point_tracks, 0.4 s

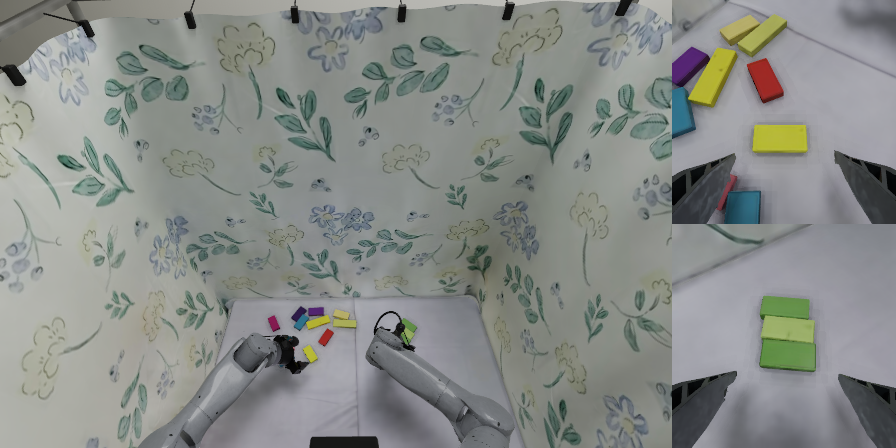R 224 415 1232, 36 21 91, 81 41 -42, 78. L -123 462 1210, 50 31 81, 56 59 -58, 78. Camera 1254, -3 -68 -73
0: (391.3, 343.5, 1.123)
1: (386.7, 332.5, 1.253)
2: (411.0, 347.7, 1.211)
10: (279.2, 355.3, 1.113)
11: (308.2, 366.9, 1.182)
12: (294.1, 344.1, 1.239)

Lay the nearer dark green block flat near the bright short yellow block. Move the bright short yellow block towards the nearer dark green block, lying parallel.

0: (389.2, 344.1, 1.128)
1: (386.4, 333.1, 1.257)
2: (409.6, 349.8, 1.212)
10: (279.3, 354.7, 1.116)
11: (308.1, 366.7, 1.184)
12: (294.3, 343.7, 1.241)
